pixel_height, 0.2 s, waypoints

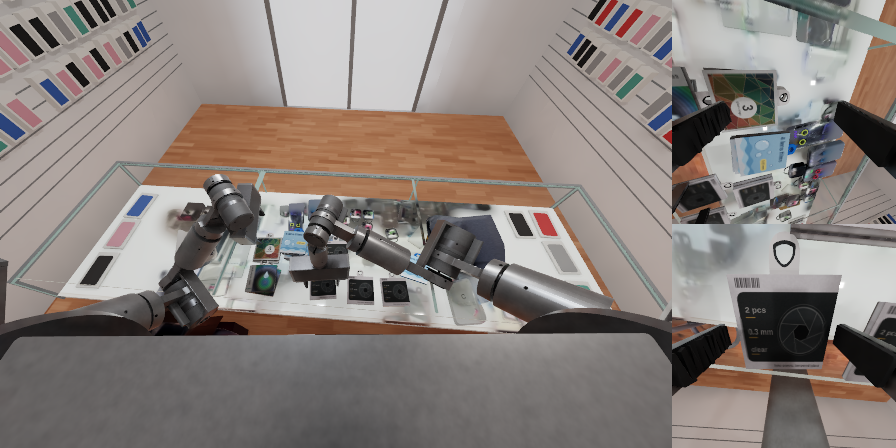R -44 742 264, 0 100 -1, 100 0 6, 96. L -263 665 434, 0 97 26, 0 -26 97, 96. Base. Head 0 56. Camera 768, 0 83 56, 100 0 0

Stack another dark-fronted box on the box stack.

R322284020500500500501 L260228103500500500499 B500500500
